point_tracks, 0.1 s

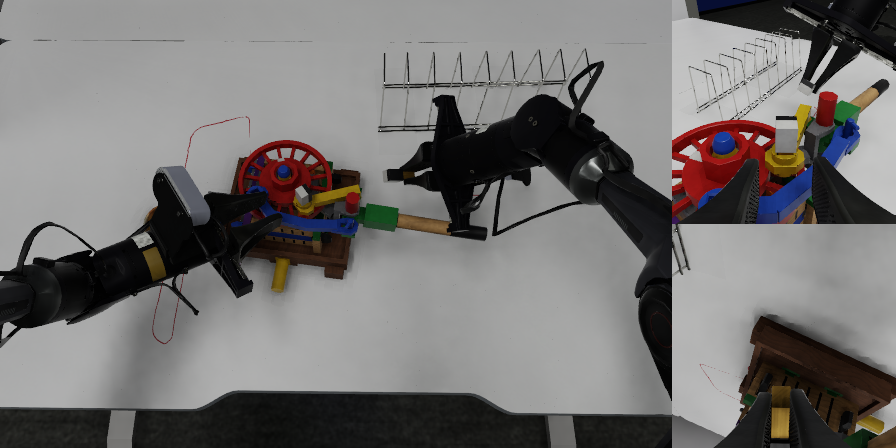R 102 -64 831, -51 12 85, 9 99 -9, 9. L -86 -15 765, 82 -36 45, 53 77 -36, 28. Camera 853, -1 -42 -91
0: (480.0, 154.6, 0.729)
1: (413.5, 163.4, 0.832)
2: (415.8, 185.7, 0.830)
10: (169.4, 249.6, 0.711)
11: (273.8, 226.9, 0.756)
12: (254.0, 196.3, 0.773)

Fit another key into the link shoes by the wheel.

0: (468.4, 152.8, 0.707)
1: (396.8, 156.3, 0.806)
2: (396.8, 172.2, 0.805)
10: (169.5, 249.6, 0.711)
11: (273.9, 227.2, 0.756)
12: (253.8, 196.0, 0.773)
